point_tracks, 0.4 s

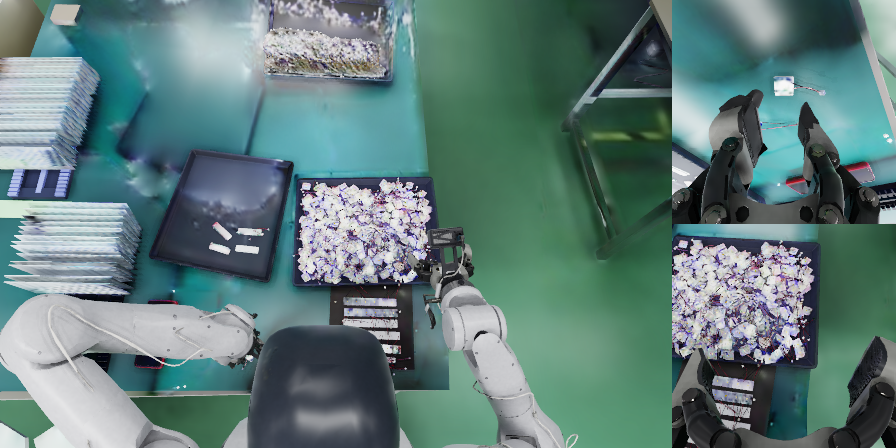R 227 64 1065, -11 -52 85, 99 -10 7, 121. L -217 313 1140, -1 40 92, -56 76 -33, 28. Camera 1220, 0 -41 -91
0: (452.7, 285.3, 0.963)
1: (405.6, 255.2, 1.061)
2: (466.1, 249.0, 1.070)
10: (237.8, 344.6, 1.030)
11: (240.8, 361.0, 1.132)
12: (253.2, 344.2, 1.148)

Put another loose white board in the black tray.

10: (238.3, 345.6, 1.038)
11: (241.1, 362.0, 1.139)
12: (253.5, 345.3, 1.156)
